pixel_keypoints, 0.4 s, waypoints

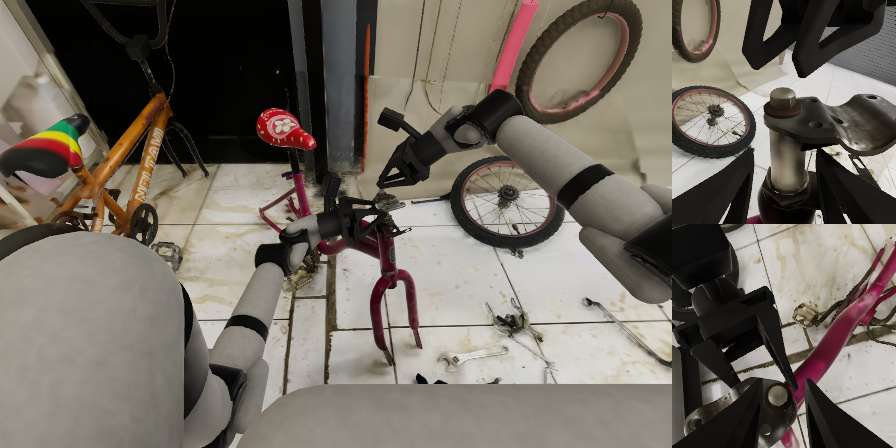R 98 -90 682, -69 47 55, 27 -54 80, 27. L 89 -30 710, 95 -28 16, 28 47 -84, 39. Base. Camera 923, -3 -69 -73

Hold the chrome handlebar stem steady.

R596387504545447500549430507 L489502501546485514539474487 B500500500
